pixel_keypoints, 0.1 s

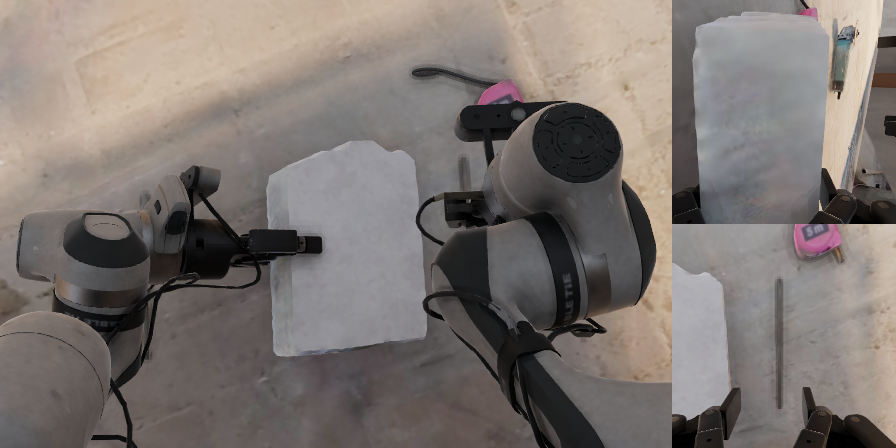R 189 -5 1003, 0 17 99, 100 -5 1, 56. L -39 35 1093, 89 3 45, 44 -18 -88, 81. Camera 1180, 0 -16 -99

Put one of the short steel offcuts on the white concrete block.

R677465500627496500685492500 L385535498489528494456545501
